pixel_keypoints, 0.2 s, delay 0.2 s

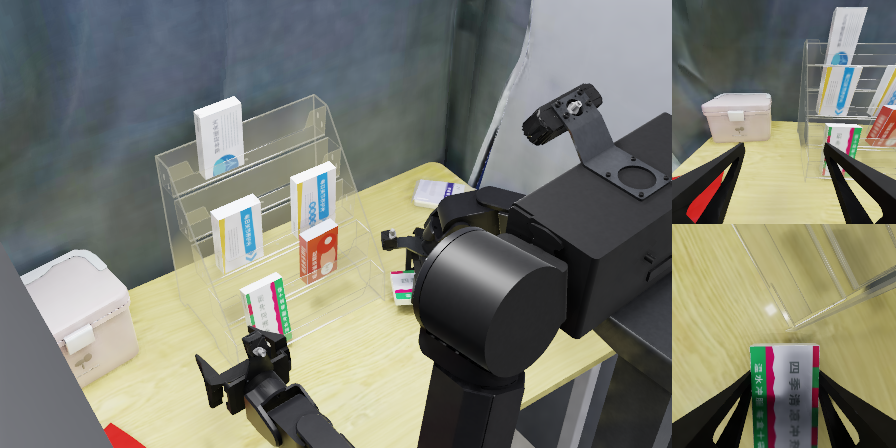R 140 109 1719, -38 70 61, -9 -68 73, 69. L -163 184 1433, -60 -54 60, 80 -41 43, 89. Camera 1270, 0 -74 -67

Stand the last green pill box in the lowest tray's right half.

R620500483585591486581538483 L436760500423657501360710499
